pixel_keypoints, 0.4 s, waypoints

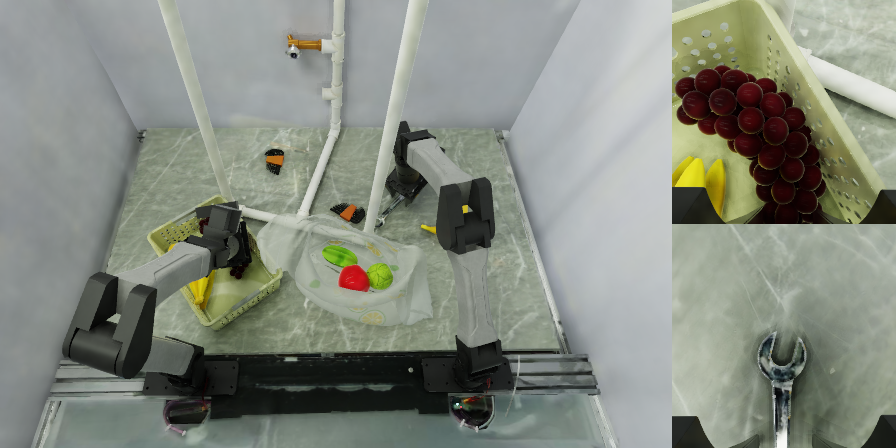R 181 -70 1147, 21 30 93, 75 57 -35, 46. L -249 89 1025, -5 -6 100, 98 -17 4, 39. Camera 953, 3 -52 -86

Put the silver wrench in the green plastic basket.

R561438503560461496566467510 L387565471408554475388558475
